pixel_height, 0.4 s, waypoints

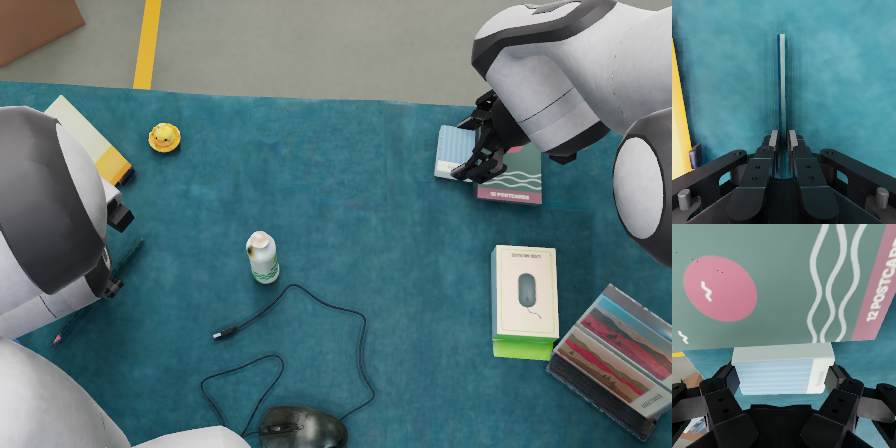R 190 989 585, -49 87 9, -18 0 -98, 72. L -330 987 369, 1 100 0, 83 -1 -55, 8. Camera 1017, 0 91 42, 100 0 0

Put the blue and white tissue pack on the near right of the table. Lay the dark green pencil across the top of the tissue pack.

R467137069499500500460 L089276070500500500492
